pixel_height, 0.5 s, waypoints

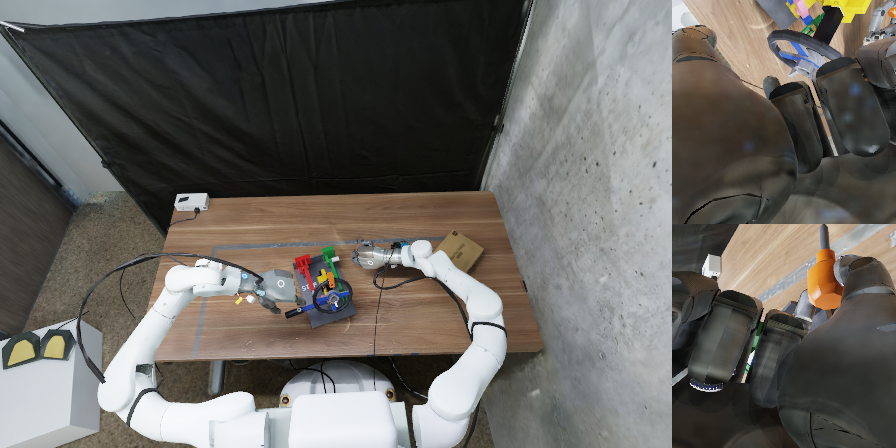R 80 1291 756, -25 47 85, 96 6 26, 22, tips -40 -149 230, -39 -181 233, -13 -144 130, 6 -146 130, 25 -150 123. L -161 1079 437, 0 99 11, 93 -4 37, 50, tips -40 134 237, -40 193 237, -12 143 138, 9 144 134, 28 149 125. Camera 1391, -1 83 56, 100 2 0

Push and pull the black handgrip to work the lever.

R362243200491511514478t500500500i500500500 L277297310488481473501t500500500r500500500l500500500
